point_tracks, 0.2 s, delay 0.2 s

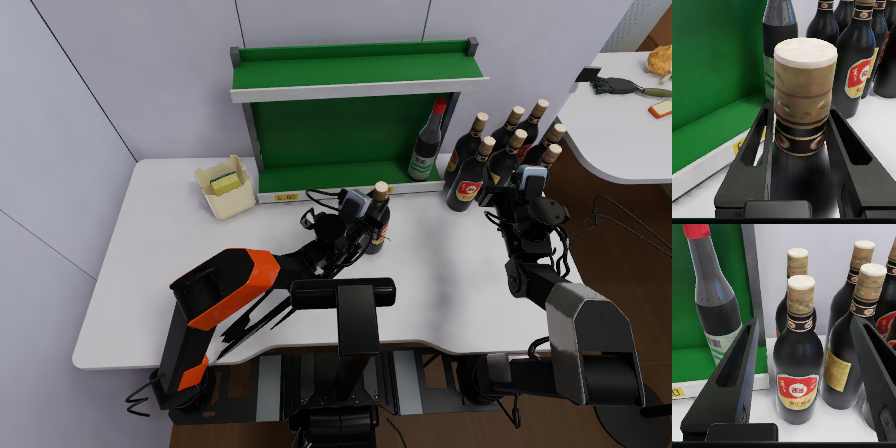R 343 -115 763, 3 -84 54, 100 4 1, 53. L 95 -58 792, 62 -66 43, 79 53 -32, 31. Camera 838, 2 -54 -84
0: (514.1, 216.5, 0.698)
1: (483.0, 168.2, 0.763)
2: (517.8, 169.5, 0.763)
10: (346.5, 234.2, 0.740)
11: (389.7, 203.2, 0.784)
12: (370.5, 191.3, 0.800)

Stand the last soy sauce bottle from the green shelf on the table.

0: (510.8, 220.0, 0.712)
1: (479.0, 175.1, 0.784)
2: (513.2, 176.5, 0.785)
10: (346.5, 234.0, 0.739)
11: (393.6, 205.0, 0.780)
12: (367.0, 188.7, 0.802)
